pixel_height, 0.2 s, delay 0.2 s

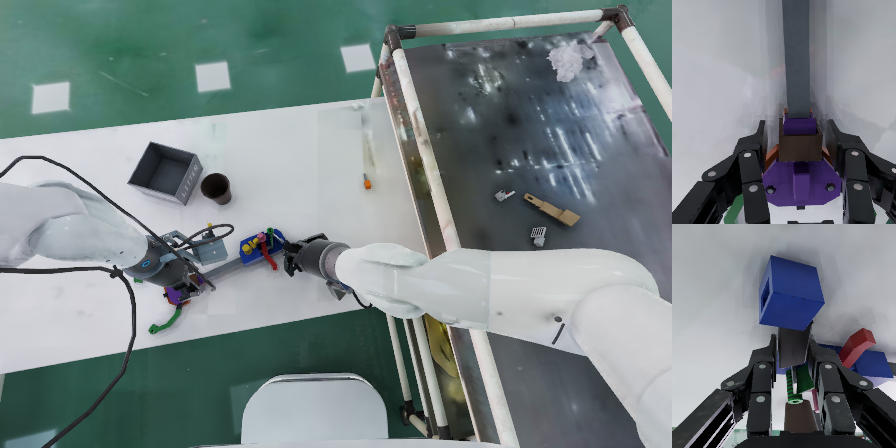R -68 789 195, -42 85 30, -68 -8 -73, 24. L -286 789 119, 1 100 -1, 42 -1 -91, 47. Camera 809, 5 95 32, 100 -5 0

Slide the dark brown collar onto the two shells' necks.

R291250019500500500491 L195281020499501501502
